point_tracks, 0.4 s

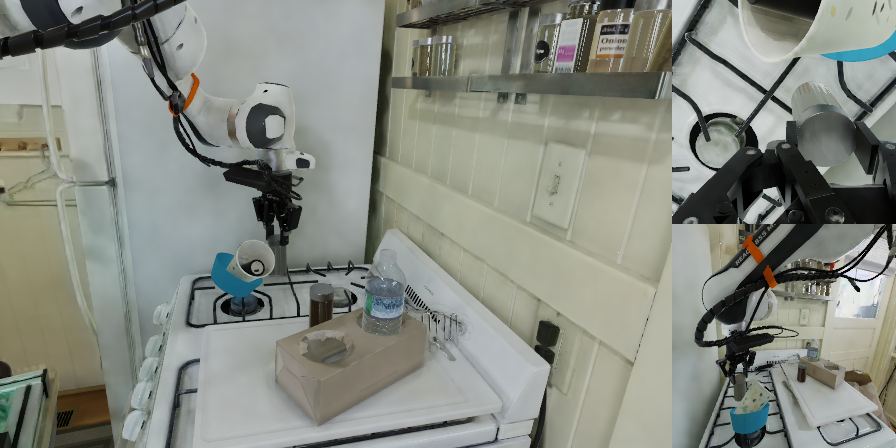R -139 34 992, -3 95 32, -78 -22 59, 43. Camera 510, 5 -94 -32
0: (276.1, 189.0, 0.954)
1: (286.7, 241.6, 0.973)
2: (268.0, 235.3, 1.011)

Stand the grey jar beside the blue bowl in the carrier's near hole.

0: (278.0, 135.6, 0.892)
1: (281.1, 191.5, 0.923)
2: (274.3, 189.3, 0.938)
